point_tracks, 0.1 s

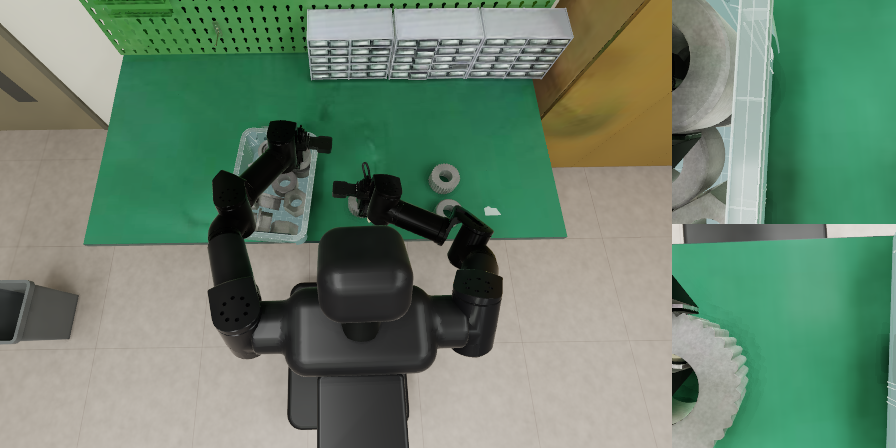R 95 -50 1290, -15 32 94, 7 -94 33, 35. L -143 -220 1299, 1 26 96, -5 96 -26, 30. Camera 1261, -1 -32 -95
0: (370.0, 197.5, 1.178)
1: (361.7, 217.3, 1.281)
2: (362.4, 203.3, 1.299)
10: (292.7, 148.4, 1.183)
11: (296.3, 170.1, 1.292)
12: (297.5, 157.5, 1.305)

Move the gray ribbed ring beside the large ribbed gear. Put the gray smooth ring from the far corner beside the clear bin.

0: (374.0, 191.9, 1.157)
1: (365.3, 209.5, 1.265)
2: (365.7, 200.2, 1.276)
10: (290.8, 141.8, 1.145)
11: (295.0, 162.5, 1.257)
12: (295.9, 153.3, 1.266)
